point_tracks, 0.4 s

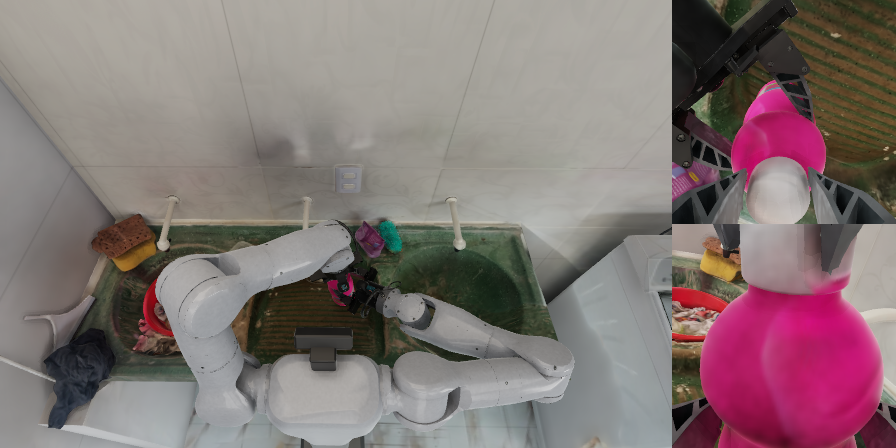R 10 166 1159, -78 -28 56, 50 -82 28, 59. L 3 139 1084, 8 37 93, -92 37 -7, 33. Camera 1237, -1 -57 -82
0: (372.8, 295.6, 1.091)
1: (332.6, 291.6, 1.148)
2: (345.9, 268.6, 1.170)
10: (333.4, 262.0, 0.973)
11: (328.3, 277.7, 1.082)
12: (346.1, 270.3, 1.086)

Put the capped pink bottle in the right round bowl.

0: (373.0, 295.6, 1.092)
1: (336.2, 285.6, 1.154)
2: (342.7, 274.4, 1.165)
10: (333.4, 262.0, 0.973)
11: (324.5, 279.3, 1.082)
12: (349.8, 268.8, 1.087)
